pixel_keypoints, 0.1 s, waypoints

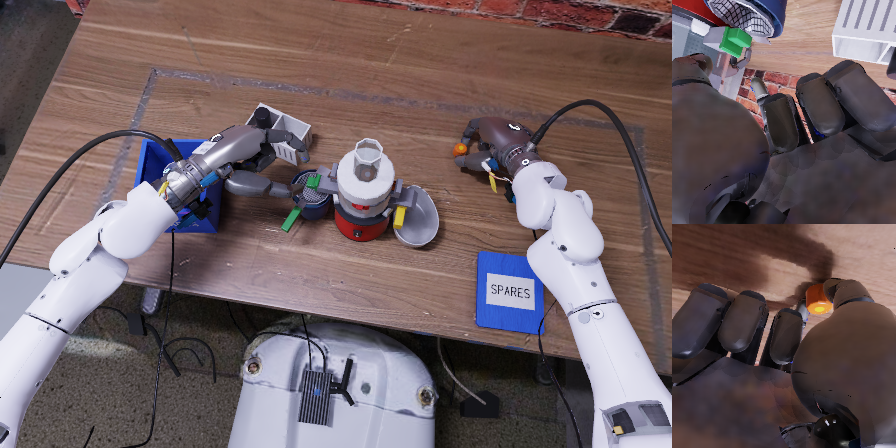R 250 -143 911, -30 19 93, -46 83 -32, 19, tips -48 -149 228, -47 -177 231, -20 -138 138, 3 -141 131, 16 -149 122. L -59 -82 753, 76 34 56, 15 -92 35, 42, tips -73 145 213, -71 196 214, -36 150 119, -14 155 117, 2 161 108. Camera 810, 0 -36 -93

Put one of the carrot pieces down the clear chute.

R662359501626388497623400504r500500500 L401378501468400502461453499t500500500i500499500
